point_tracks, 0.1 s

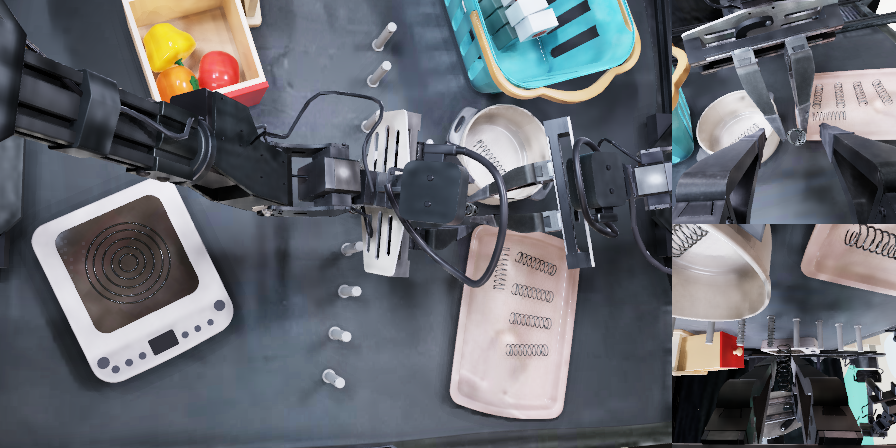R 152 -16 677, -92 14 36, 12 99 -7, 14. L 127 -20 640, 84 6 54, -8 100 1, 41. Camera 715, 22 -10 -97
0: (599.2, 190.8, 0.634)
1: (476.6, 193.0, 0.678)
2: (481.0, 224.5, 0.676)
10: (365.3, 193.8, 0.575)
11: (459.8, 234.2, 0.640)
12: (464.7, 174.0, 0.640)

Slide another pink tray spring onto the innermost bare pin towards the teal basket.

0: (597.8, 190.7, 0.626)
1: (474.5, 199.6, 0.669)
2: (477.2, 218.4, 0.667)
10: (366.3, 195.8, 0.575)
11: (460.8, 236.5, 0.640)
12: (466.0, 176.1, 0.639)
